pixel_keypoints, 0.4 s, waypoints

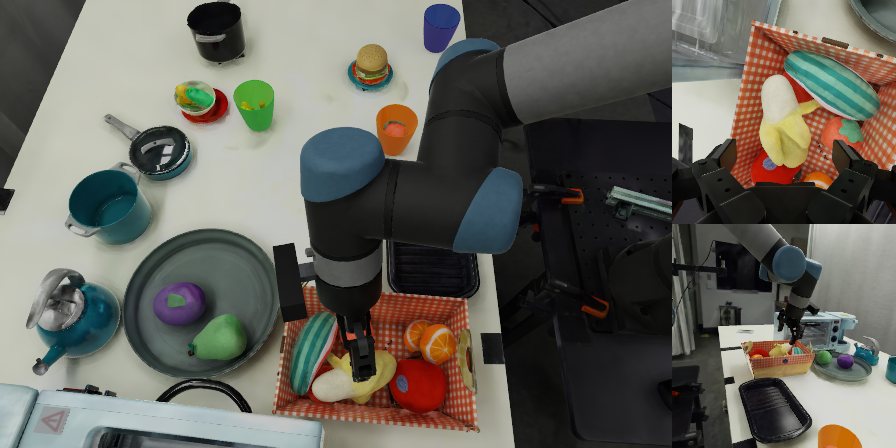R 22 157 599, 7 75 66, -19 -64 75, 85. Camera 750, 1 -46 -89

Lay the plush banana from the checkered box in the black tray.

R516649596528773595512684574
